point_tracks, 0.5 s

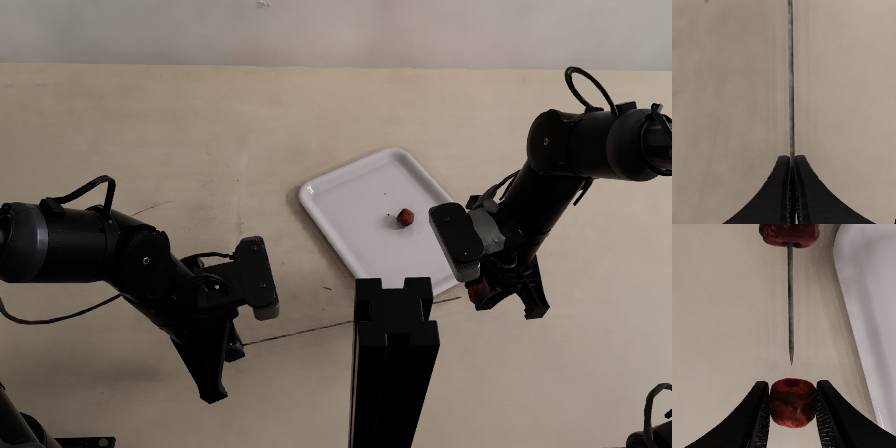R 172 79 723, -19 68 71, -25 -73 64, 24. L -116 140 681, 29 54 79, 27 75 -60, 1. Camera 687, 0 -62 -78
0: (521.7, 221.7, 0.638)
1: (488.2, 305.8, 0.709)
2: (473.4, 276.1, 0.737)
10: (179.2, 302.9, 0.586)
11: (233.8, 357.6, 0.675)
12: (230.7, 341.1, 0.688)

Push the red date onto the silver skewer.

0: (508.4, 223.9, 0.637)
1: (476.0, 308.0, 0.707)
2: (462.1, 279.3, 0.735)
10: (179.2, 303.2, 0.586)
11: (233.7, 357.2, 0.675)
12: (230.7, 341.6, 0.687)
